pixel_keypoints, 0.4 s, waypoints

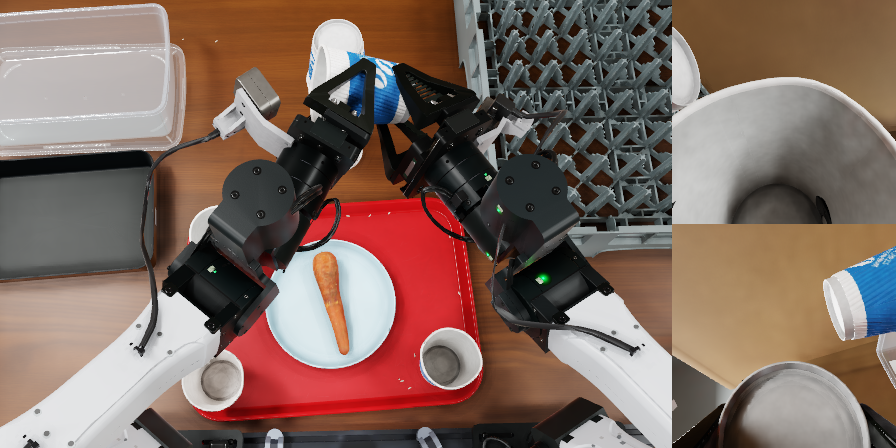R 59 -130 636, -57 -78 27, -25 48 84, 59. L 18 -135 625, 46 -84 28, 23 -20 -95, 72. Camera 910, 0 -31 -95

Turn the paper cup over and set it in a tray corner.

R647472490589288479557376500 L435446501507276508485325499
